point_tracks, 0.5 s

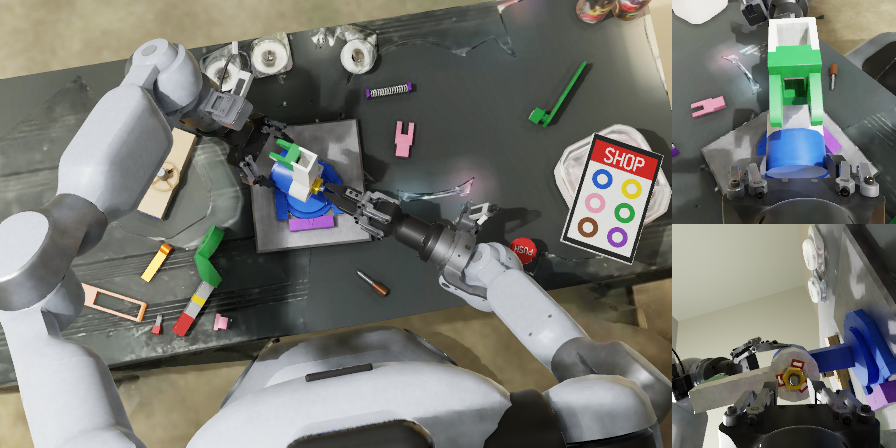R -8 -52 1405, -89 -45 7, -12 38 92, 34. L -82 -88 1411, 51 39 77, -45 88 -15, 64. Camera 1500, 0 -16 -99
0: (397.4, 224.8, 1.396)
1: (332.9, 184.6, 1.380)
2: (329.2, 198.4, 1.429)
10: (241.7, 135.1, 1.319)
11: (273.5, 192.3, 1.405)
12: (297.3, 147.4, 1.417)

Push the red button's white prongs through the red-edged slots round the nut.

0: (400.8, 227.5, 1.397)
1: (336.3, 187.6, 1.382)
2: (332.6, 201.1, 1.430)
10: (241.6, 135.2, 1.319)
11: (279.4, 181.1, 1.408)
12: (291.4, 158.5, 1.414)
